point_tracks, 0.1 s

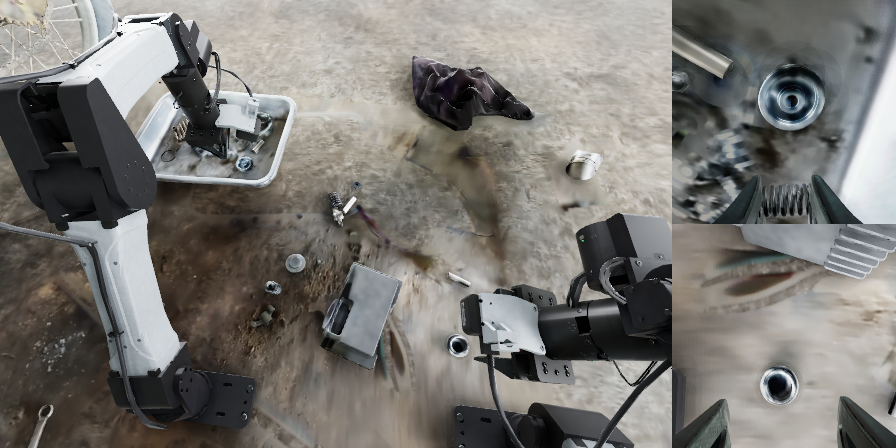R 201 154 417, -45 36 82, 8 -90 43, 54. L -242 -161 655, 5 43 90, 2 90 -44, 25. Camera 562, -5 -45 -89
0: (579.5, 330.9, 0.319)
1: (486.3, 366.6, 0.401)
2: (479.2, 309.5, 0.433)
10: (198.0, 105.0, 0.547)
11: (221.8, 157.4, 0.645)
12: (224.8, 140.7, 0.665)

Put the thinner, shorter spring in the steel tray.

0: (579.5, 330.8, 0.319)
1: (486.3, 366.5, 0.401)
2: (479.2, 309.3, 0.433)
10: (198.8, 113.3, 0.564)
11: (222.8, 161.7, 0.664)
12: (224.6, 149.3, 0.679)
